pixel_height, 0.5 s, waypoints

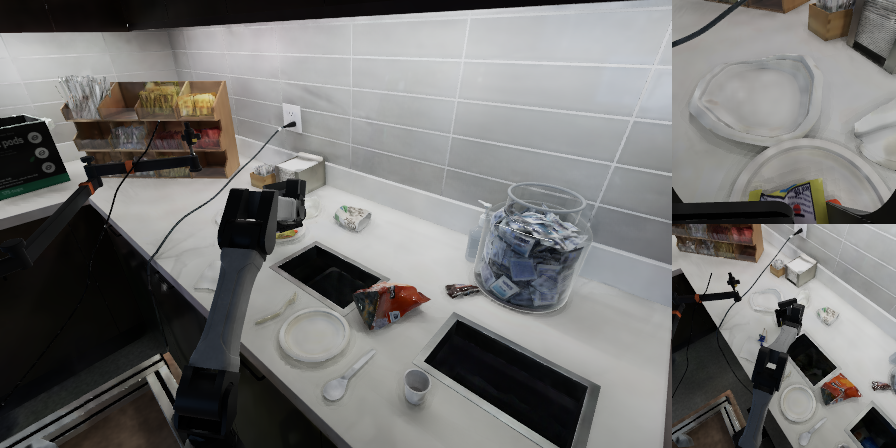R -198 553 939, -49 46 74, 84 2 54, 67. Camera 575, -1 49 87, 100 2 0

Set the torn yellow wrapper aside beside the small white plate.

R278230021500500500482
